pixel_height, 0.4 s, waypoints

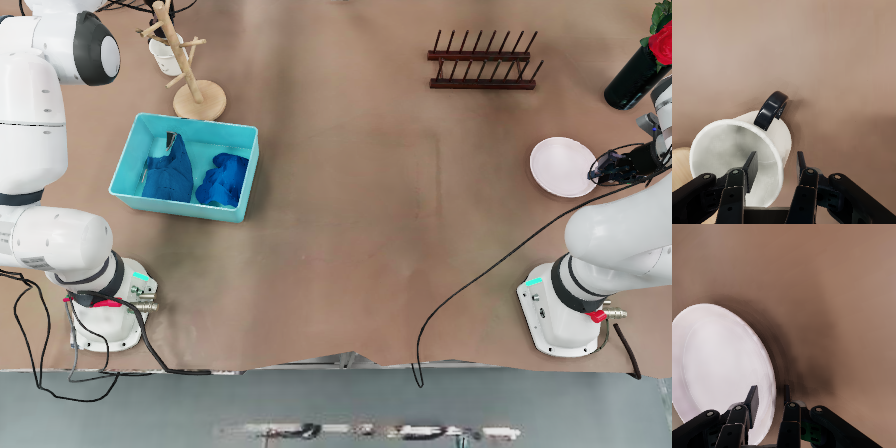R 702 1070 584, -40 91 12, 86 42 -29, 27. L -469 1021 1007, -1 98 -17, 6 17 98, 42. Camera 1094, 1 92 39, 100 -1 0

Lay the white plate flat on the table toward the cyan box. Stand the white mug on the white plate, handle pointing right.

R597177018501502498497 L171037070501501500496
